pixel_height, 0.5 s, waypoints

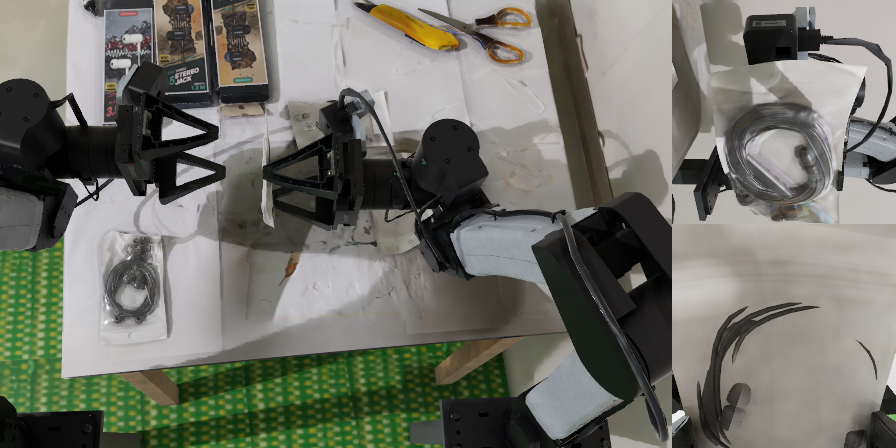R -9 670 261, -100 1 -4, 1 100 -2, 72. L -85 670 296, 100 1 3, 1 -100 3, 96. Camera 849, 8 95 31, 100 -8 0

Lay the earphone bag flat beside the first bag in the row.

R277186181501500500495 L218153180500499500501
